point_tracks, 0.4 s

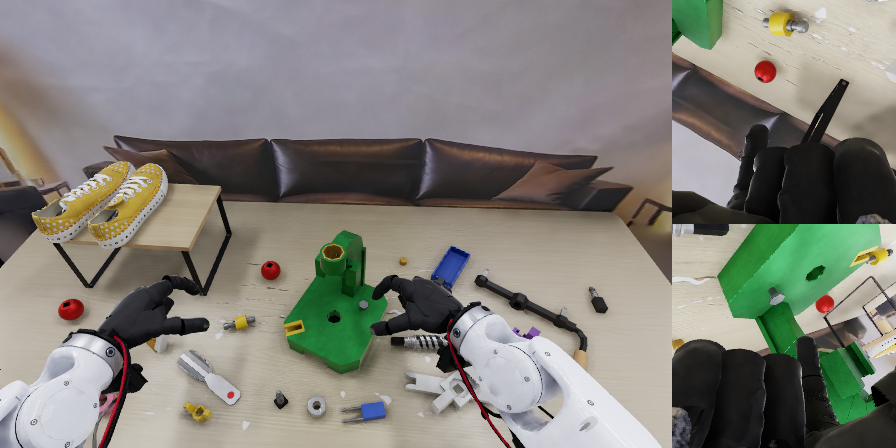R 83 163 645, -85 38 36, -14 50 -85, 62, tips -63 -103 199, -41 -180 205, -42 -128 96, -29 -131 86, -8 -124 83. L -245 156 623, 83 12 55, -43 -50 75, 69, tips -43 106 205, -27 189 195, -28 134 93, -16 135 89, 2 128 78. Camera 686, -1 -73 -69
0: (447.8, 294.9, 0.602)
1: (383.4, 300.2, 0.680)
2: (382.2, 333.6, 0.610)
3: (-0.063, -0.103, 0.199)
4: (-0.041, -0.180, 0.205)
5: (-0.042, -0.128, 0.096)
6: (-0.029, -0.131, 0.086)
7: (-0.008, -0.124, 0.083)
10: (111.4, 316.7, 0.557)
11: (189.7, 298.0, 0.656)
12: (196.7, 333.9, 0.590)
13: (-0.043, 0.106, 0.205)
14: (-0.027, 0.189, 0.195)
15: (-0.028, 0.134, 0.093)
16: (-0.016, 0.135, 0.089)
17: (0.002, 0.128, 0.078)

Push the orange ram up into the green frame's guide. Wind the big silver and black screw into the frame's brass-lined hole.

0: (446.3, 291.7, 0.599)
1: (386.8, 303.3, 0.682)
2: (385.8, 334.4, 0.621)
3: (-0.058, -0.109, 0.199)
4: (-0.036, -0.175, 0.203)
10: (82.4, 323.4, 0.549)
11: (160.9, 307.4, 0.657)
12: (170.1, 338.6, 0.599)
13: (-0.038, 0.111, 0.205)
14: (-0.023, 0.185, 0.194)
